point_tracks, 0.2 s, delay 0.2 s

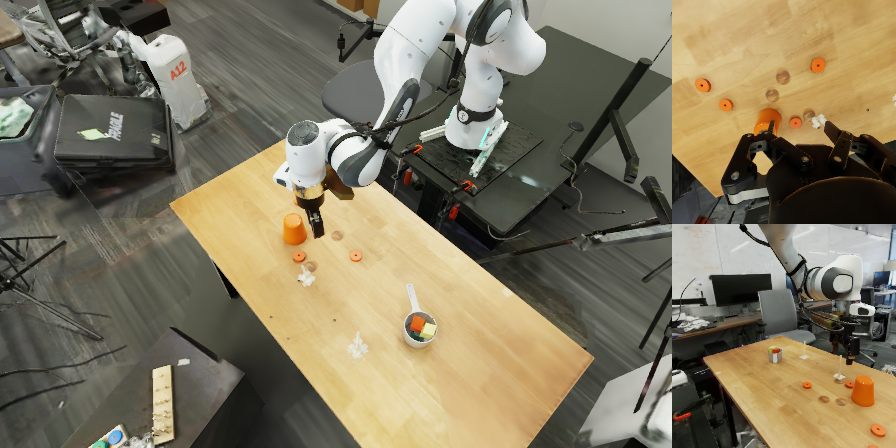R -64 2 1116, 2 57 82, 30 78 -55, 88. Camera 1042, 0 -58 -81
0: (310.5, 198.4, 1.018)
1: (308.6, 210.3, 1.146)
2: (318.7, 240.1, 1.086)

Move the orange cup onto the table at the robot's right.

0: (294.8, 189.2, 1.042)
1: (292.0, 202.7, 1.169)
2: (304.6, 230.4, 1.111)
